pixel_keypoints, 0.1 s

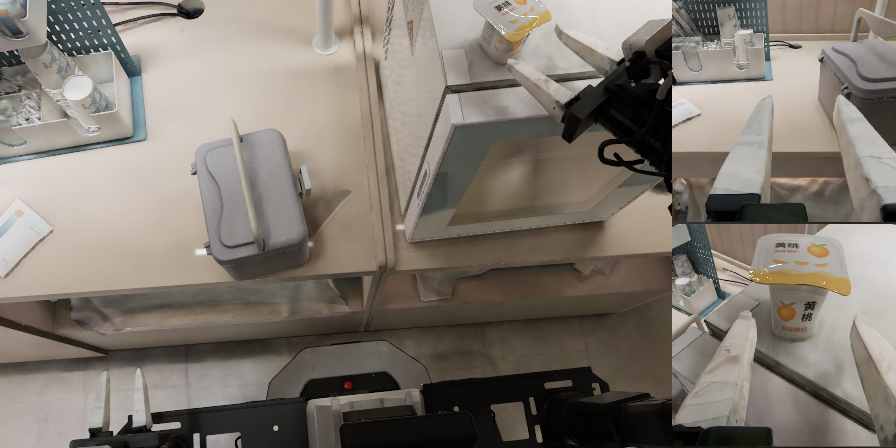R 218 -185 615, -64 -66 40, 76 -61 20, 57. L -283 207 759, -9 -95 30, 100 -8 4, 39. Camera 1018, 0 -32 -95

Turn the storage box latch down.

R802385469681310487740244475 L284871500307732500266738500
